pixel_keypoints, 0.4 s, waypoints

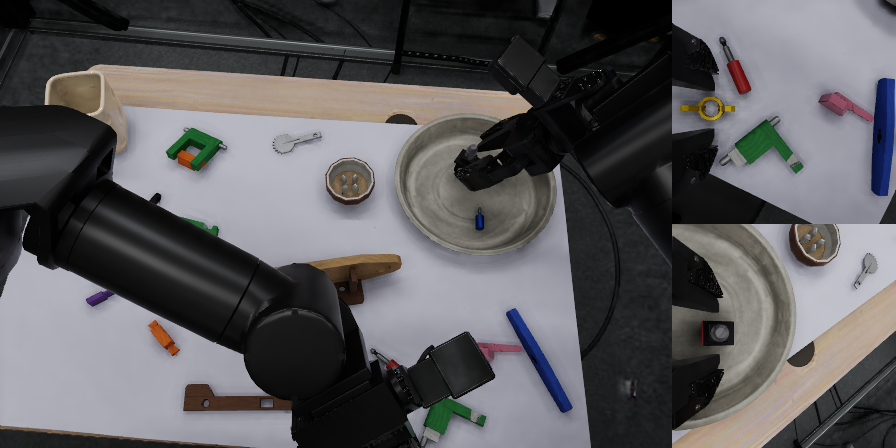R 203 -95 802, -40 9 91, 58 -75 33, 44. L 70 233 686, 23 29 93, 43 82 -37, 39. Camera 759, 0 -41 -91

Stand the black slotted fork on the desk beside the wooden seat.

R691379510623427510642386508 L539777500567809499543738501
